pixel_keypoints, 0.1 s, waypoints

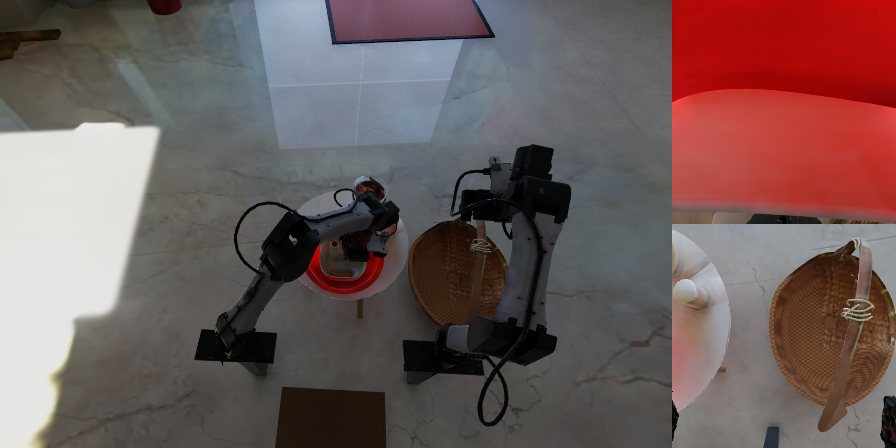R 344 -35 819, -1 4 100, 100 5 1, 94. L 38 101 1058, -23 53 82, 14 85 -51, 1. Camera 998, 1 -52 -85

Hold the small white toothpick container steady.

R670471500 L522519495512552498512547493
